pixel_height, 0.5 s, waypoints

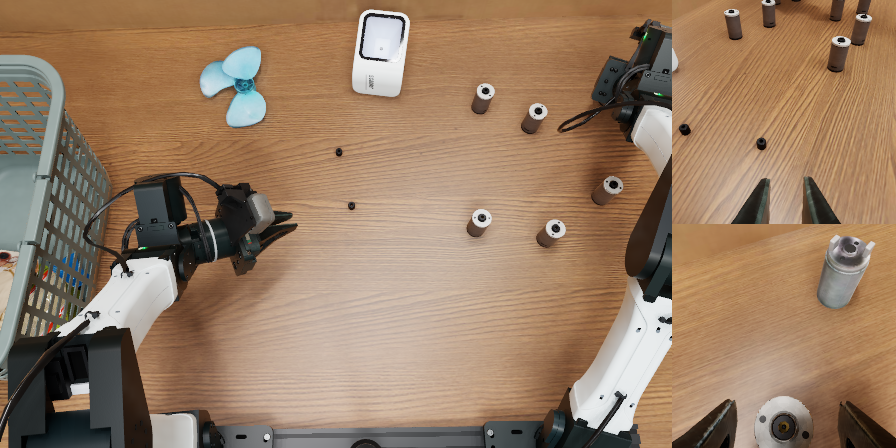R 452 830 546, 27 68 69, 93 0 -37, 47. L -99 777 277, 86 37 35, 38 -2 -92, 13. Camera 902, -3 94 33, 100 4 0

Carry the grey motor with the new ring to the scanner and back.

R620084057500500500501 L287223126500500500499
